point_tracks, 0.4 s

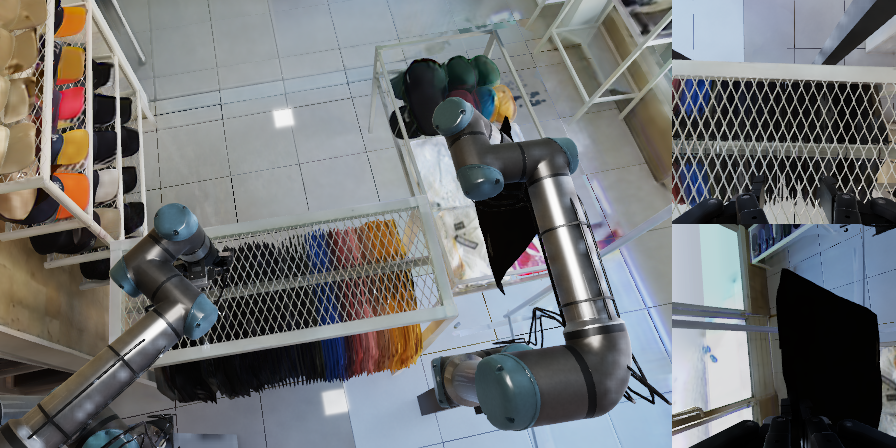R 424 -127 1159, 67 25 70, -74 32 59, 9. L -311 116 1249, 0 39 92, -98 17 -7, 49. Camera 2039, 0 -40 -92
0: (495.8, 151.1, 1.075)
1: (524.9, 166.9, 1.150)
2: (512.8, 171.7, 1.167)
10: (199.4, 254.1, 1.139)
11: (197.7, 272.9, 1.246)
12: (225.4, 267.9, 1.251)

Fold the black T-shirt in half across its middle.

0: (496.3, 150.9, 1.074)
1: (523.6, 167.4, 1.152)
2: (515.1, 170.7, 1.164)
10: (199.5, 254.0, 1.138)
11: (197.6, 272.8, 1.246)
12: (225.5, 267.8, 1.251)
